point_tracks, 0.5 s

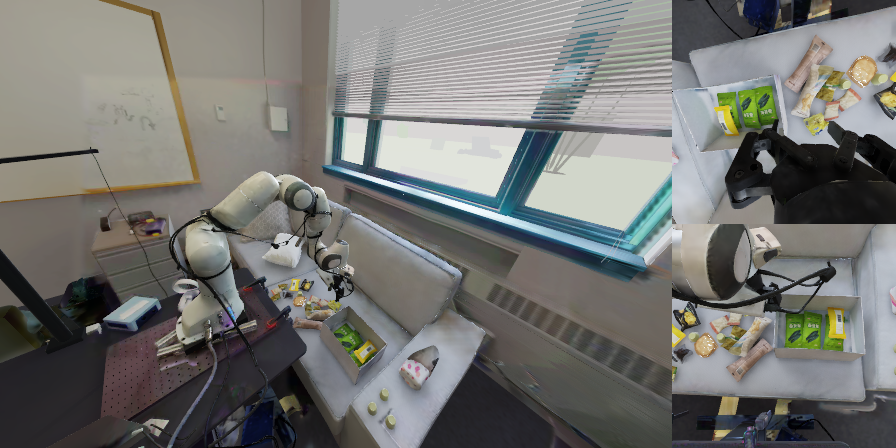R -16 409 1117, -15 93 35, -49 -37 79, 82. Camera 1075, 6 -89 -45
0: (336.2, 278.4, 1.075)
1: (337.6, 302.1, 1.077)
2: (329.0, 290.2, 1.157)

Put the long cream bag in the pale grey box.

0: (324.1, 286.3, 1.160)
1: (324.8, 309.4, 1.144)
2: (322.8, 298.4, 1.241)
